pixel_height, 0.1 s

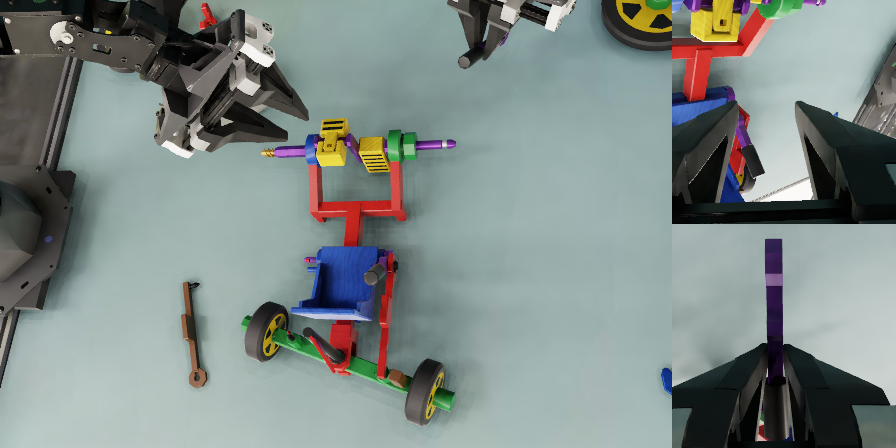R -10 616 444, -24 95 -22, 82 7 -57, 7. L -202 534 332, 58 81 -9, 80 -55 23, 30. Camera 707, -25 89 37, 96 27 0

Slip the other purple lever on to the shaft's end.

R456051115481510508493 L282099203514516491501
